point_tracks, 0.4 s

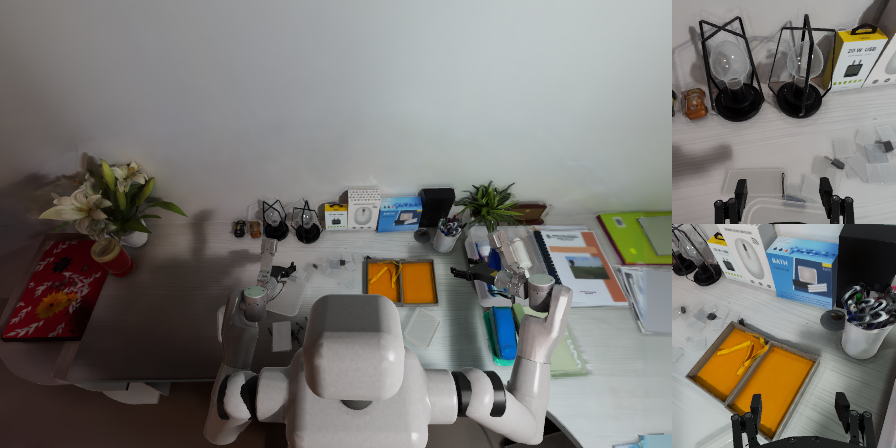R 399 132 1149, -48 -18 86, 85 -33 41, 70. L -188 137 1250, 14 -33 93, 99 10 -11, 70. Camera 1234, 0 -57 -82
0: (496.4, 277.9, 1.046)
1: (453.2, 271.8, 1.130)
2: (473.6, 261.0, 1.167)
10: (270.2, 281.2, 1.138)
11: (293.8, 265.8, 1.245)
12: (268.1, 262.8, 1.255)

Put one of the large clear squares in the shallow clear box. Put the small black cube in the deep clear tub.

0: (452.6, 265.3, 1.113)
1: (412.8, 267.8, 1.183)
2: (429.2, 254.7, 1.232)
